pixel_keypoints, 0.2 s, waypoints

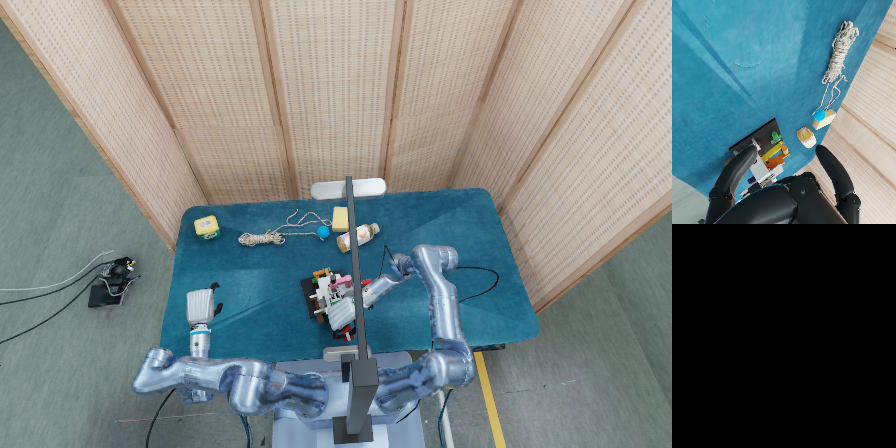R 39 367 1270, 29 94 20, -95 31 -7, 9, tips -27 101 104, -49 109 129, -52 87 95, -55 85 65, -70 83 53. L -388 239 1279, 47 -10 88, -13 -99 -4, 51, tips 25 94 124, 45 132 141, 38 76 82, 48 74 63, 62 70 51. Camera 1406, -1 -54 -84

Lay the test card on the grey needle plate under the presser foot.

R504616504515664502510666502t500500501i500500500 L355623499382590499385625500t500501499i500499500l500500500
